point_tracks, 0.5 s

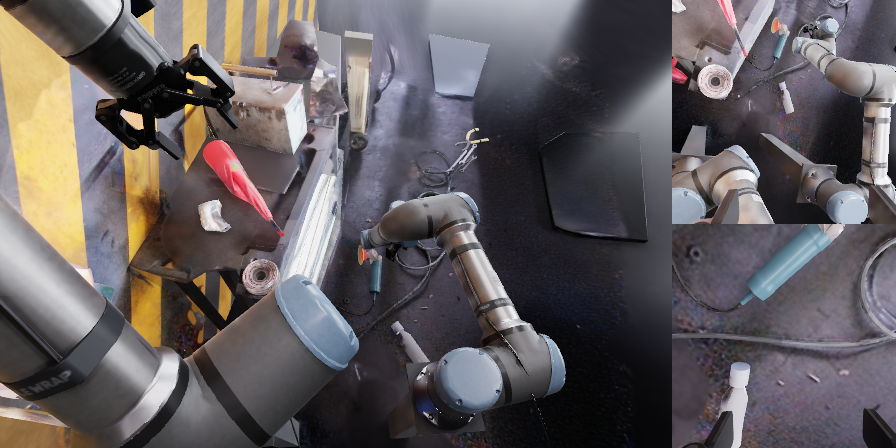R 294 146 1644, 13 68 72, 74 -55 39, 87. L -172 -112 469, 34 42 84, 90 -41 -16, 87. Camera 1850, -2 -57 -82
0: (398.7, 238.5, 1.558)
1: (391.0, 262.0, 1.624)
2: (406.2, 248.6, 1.665)
10: (133.2, 68.6, 0.369)
11: (241.5, 121.9, 0.461)
12: (174.1, 157.5, 0.478)

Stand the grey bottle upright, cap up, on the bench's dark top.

0: (402.2, 277.7, 1.626)
1: (394.2, 298.6, 1.692)
2: (410.2, 286.0, 1.729)
10: (133.2, 68.6, 0.368)
11: (241.6, 121.8, 0.461)
12: (174.1, 157.4, 0.478)
